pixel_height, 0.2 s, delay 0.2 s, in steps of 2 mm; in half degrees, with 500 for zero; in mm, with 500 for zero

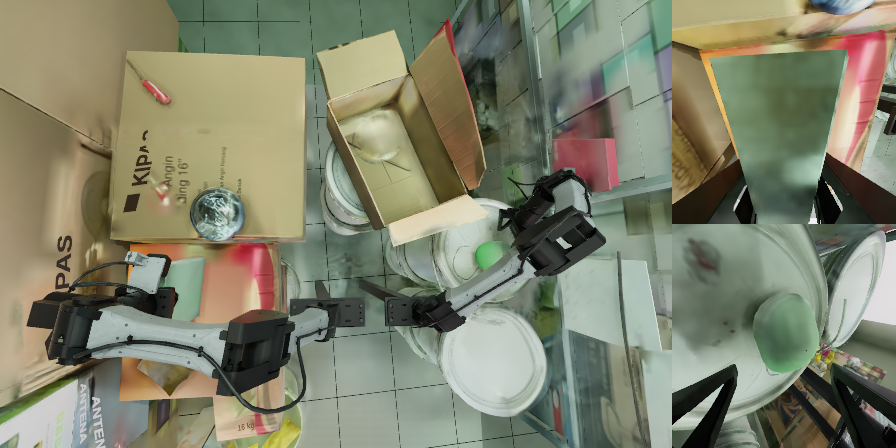R 623 885 64, -6 82 -57, -7 -57 -82, 98. L -321 701 -82, -1 100 6, 100 2 -6, 43. Camera 1840, 9 99 12, 100 -9 0

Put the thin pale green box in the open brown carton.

R507240478500500500500 L165298569500500500482
